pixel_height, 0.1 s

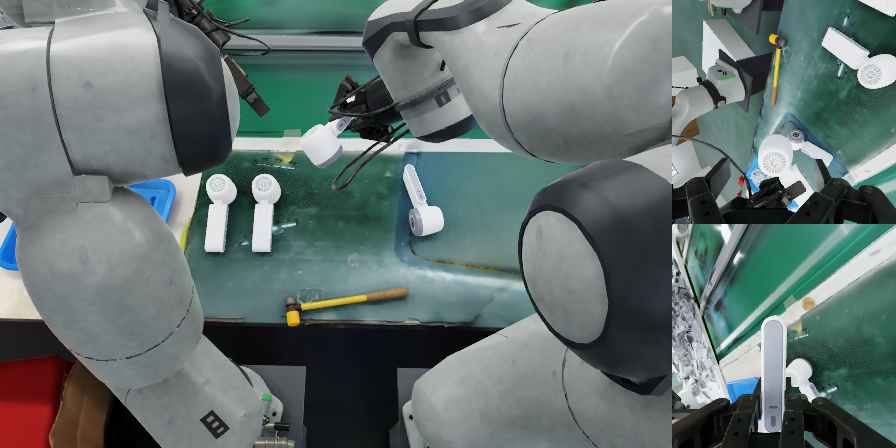R -4 675 569, -63 73 28, 62 68 -39, 22. L -133 608 540, 59 70 -41, -25 64 72, 85. Camera 907, -1 88 47, 100 2 0

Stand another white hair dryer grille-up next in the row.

R320111258495525514479 L269104308499498494499
